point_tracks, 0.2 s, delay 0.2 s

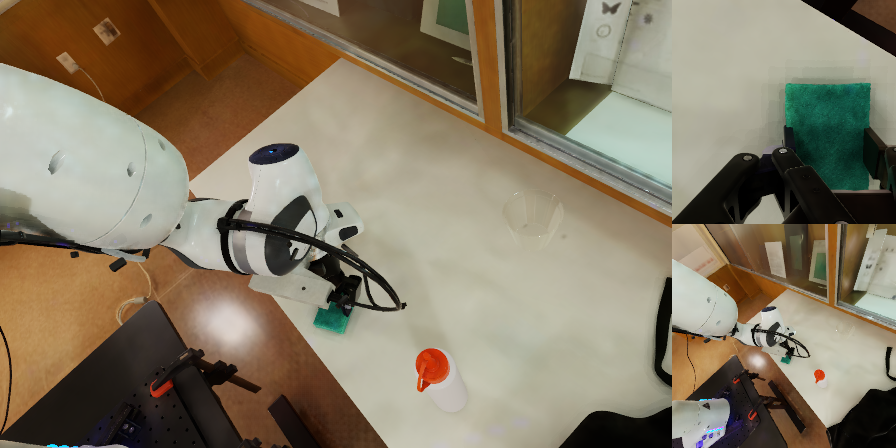R -3 152 810, 23 72 65, -87 -14 47, 49. Camera 730, -34 -53 -78
0: (317.4, 263.3, 0.733)
1: (351.2, 311.2, 0.794)
2: (318.4, 302.5, 0.827)

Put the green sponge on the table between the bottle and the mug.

0: (317.5, 263.5, 0.732)
1: (359.2, 313.7, 0.786)
2: (311.2, 301.0, 0.834)
